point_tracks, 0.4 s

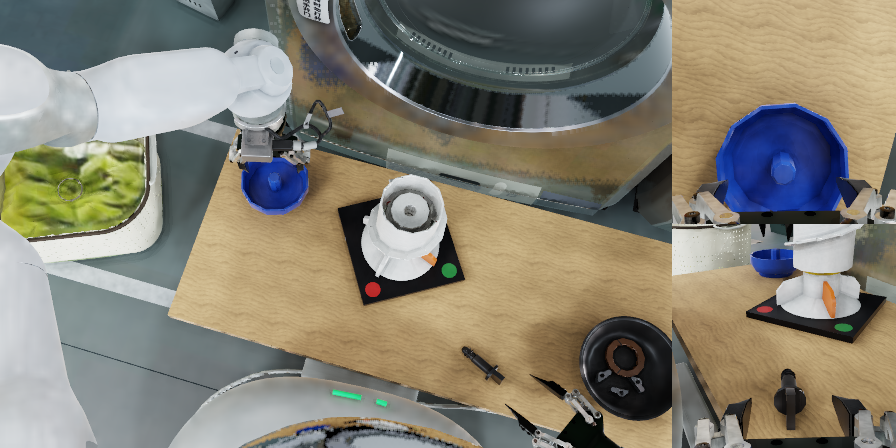R 293 265 1060, -67 -50 55, 69 -69 22, 61. L -106 -91 1145, 0 32 95, -100 -2 1, 82. Camera 1264, 0 -32 -95
0: (591.4, 445.9, 0.994)
1: (507.3, 413.4, 1.051)
2: (539.8, 374.8, 1.068)
10: (266.2, 139.1, 1.032)
11: (243.1, 169.6, 1.146)
12: (303.5, 170.9, 1.145)

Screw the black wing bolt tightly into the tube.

0: (591.3, 447.9, 1.000)
1: (508.1, 413.7, 1.055)
2: (540.8, 376.2, 1.073)
10: (266.3, 138.9, 1.032)
11: (242.8, 169.5, 1.146)
12: (303.9, 170.8, 1.145)
